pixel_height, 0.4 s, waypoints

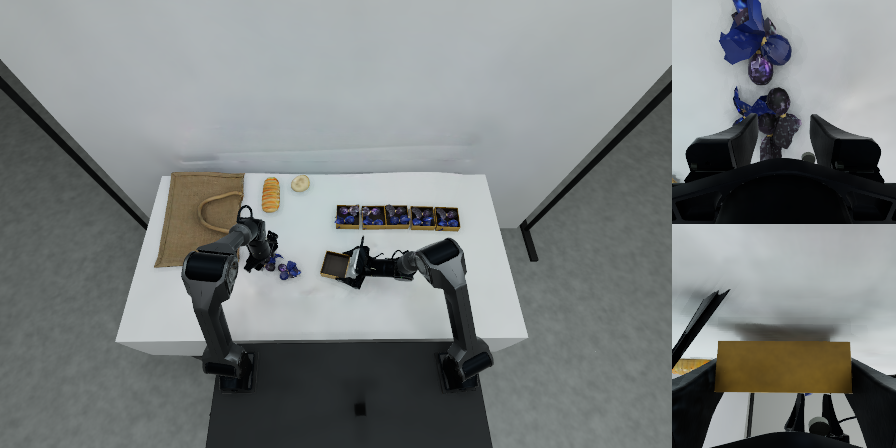R 23 1106 442, -81 54 24, -25 6 -97, 85. L -235 1067 447, -1 100 -1, -53 -2 -85, 50. Camera 1141, 0 88 48, 100 0 0

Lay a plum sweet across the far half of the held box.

R342269023495499507498 L267261072501494500501
